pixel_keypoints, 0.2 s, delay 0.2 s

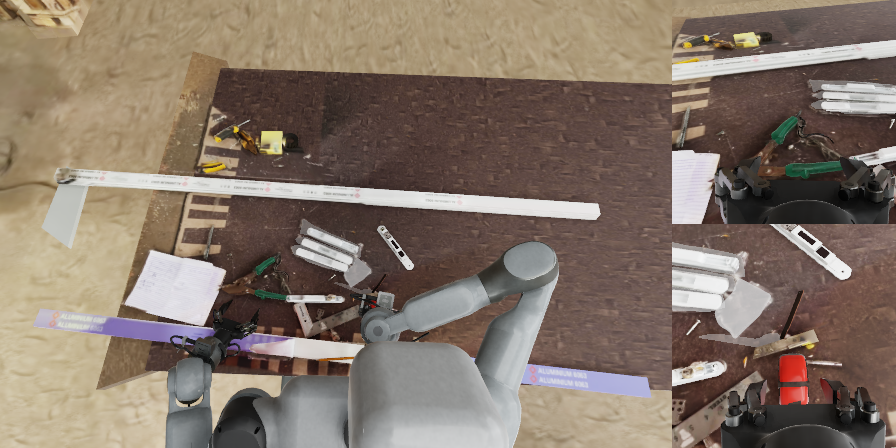R 126 269 1174, 6 8 99, 98 18 -7, 63. L -275 247 1131, 24 -46 86, 95 27 -12, 89. Camera 1277, 1 -41 -91

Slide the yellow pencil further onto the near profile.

R539635499521621498550627502
